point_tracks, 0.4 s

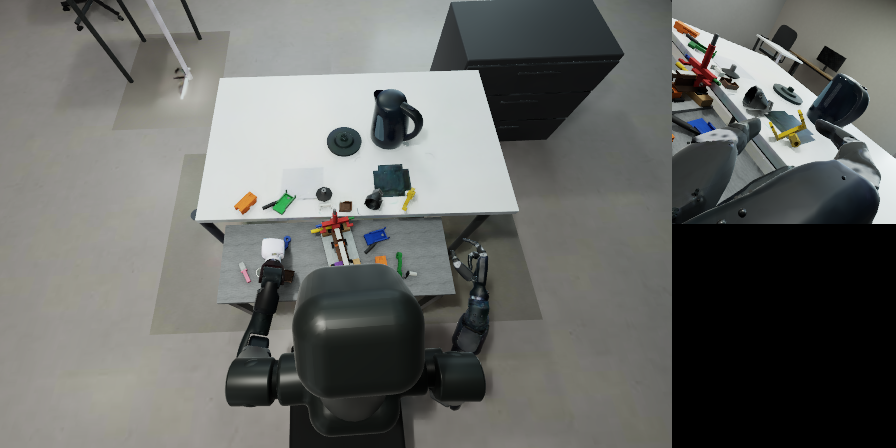R 391 75 982, -67 -66 33, 62 -75 -24, 45, tips -1 95 168, -4 160 182, -10 98 117, -31 99 119, -48 100 120. L -227 120 1211, -22 41 89, 9 -90 43, 48, tips -8 106 159, -6 176 167, 8 110 110, 33 113 109, 41 114 111. Camera 1092, -2 -40 -92
0: (490.0, 274.3, 0.943)
1: (451.3, 254.8, 0.990)
2: (465.8, 240.0, 0.974)
3: (-0.001, 0.095, 0.168)
4: (-0.004, 0.160, 0.182)
5: (-0.010, 0.098, 0.117)
6: (-0.031, 0.099, 0.119)
7: (-0.048, 0.100, 0.120)
10: (280.3, 244.0, 1.104)
11: (279.9, 246.6, 1.225)
12: (277.0, 262.7, 1.196)
13: (-0.008, 0.106, 0.159)
14: (-0.006, 0.176, 0.167)
15: (0.008, 0.110, 0.110)
16: (0.033, 0.113, 0.109)
17: (0.041, 0.114, 0.111)

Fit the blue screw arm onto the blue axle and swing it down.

0: (490.0, 274.3, 0.943)
1: (450.7, 255.3, 0.991)
2: (466.4, 239.3, 0.974)
4: (-0.004, 0.159, 0.182)
10: (279.7, 244.4, 1.106)
11: (278.4, 251.8, 1.219)
12: (277.3, 258.6, 1.206)
13: (-0.007, 0.110, 0.158)
14: (-0.006, 0.165, 0.167)
